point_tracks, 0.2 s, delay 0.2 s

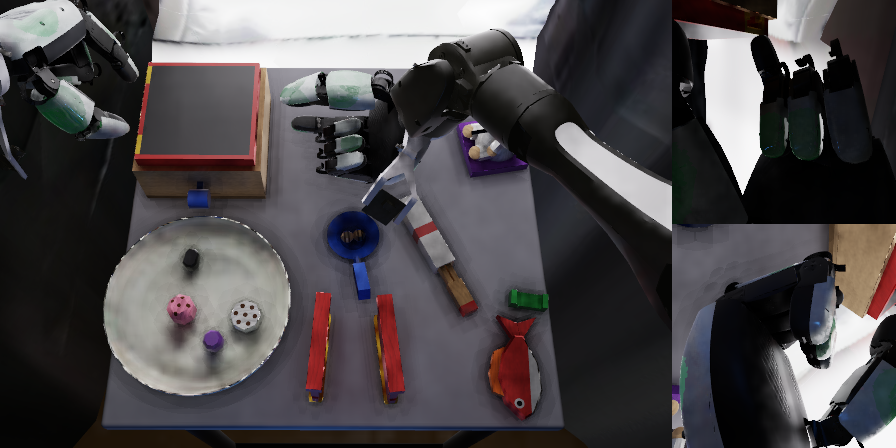R -42 -126 739, -68 -64 37, -12 -40 -91, 41, tips 36 102 75, 38 37 82, 11 74 12, 24 73 -4, 37 72 -19. L -235 -136 724, 90 19 39, 1 -91 42, 53, tips 49 -112 61, 49 -34 66, 29 -76 1, 46 -71 -7, 57 -73 -27. Camera 702, 0 -41 -91
0: (373.1, 176.6, 0.695)
1: (303.0, 125.8, 0.767)
2: (293.3, 95.3, 0.712)
3: (0.036, 0.102, 0.075)
4: (0.038, 0.037, 0.082)
5: (0.011, 0.074, 0.012)
6: (0.024, 0.073, -0.004)
7: (0.037, 0.072, -0.019)
10: (0.7, 69.0, 0.677)
11: (126.0, 72.6, 0.739)
12: (116.4, 128.0, 0.708)
13: (0.049, -0.112, 0.061)
14: (0.049, -0.034, 0.066)
15: (0.029, -0.076, 0.001)
16: (0.046, -0.071, -0.007)
17: (0.057, -0.073, -0.027)

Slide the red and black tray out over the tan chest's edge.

0: (374.6, 177.0, 0.695)
1: (304.7, 125.7, 0.767)
2: (295.4, 96.8, 0.714)
10: (9.0, 78.3, 0.690)
11: (131.3, 82.2, 0.751)
12: (122.3, 134.6, 0.722)
